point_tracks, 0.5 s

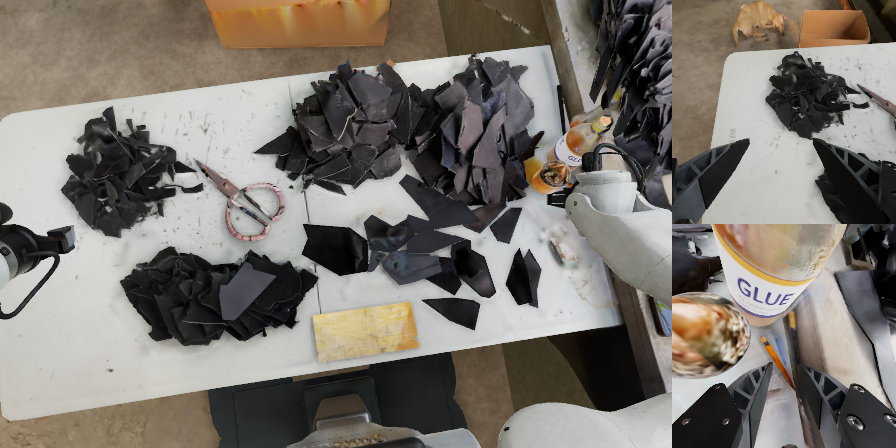R 495 -51 997, 34 -11 93, 94 -2 -35, 30. L -500 17 865, -4 -27 96, 100 -7 2, 78. Camera 987, 0 -24 -97
0: (593.0, 202.5, 0.885)
1: (571.2, 198.8, 1.006)
2: (598.8, 197.9, 0.989)
10: (4.4, 256.8, 0.750)
11: (74.7, 231.8, 0.866)
12: (17.2, 235.7, 0.864)

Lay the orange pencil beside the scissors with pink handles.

0: (590.9, 202.9, 0.893)
1: (569.1, 199.0, 1.013)
2: (596.4, 197.7, 0.996)
10: (4.4, 256.9, 0.750)
11: (74.8, 231.9, 0.866)
12: (17.2, 235.8, 0.864)
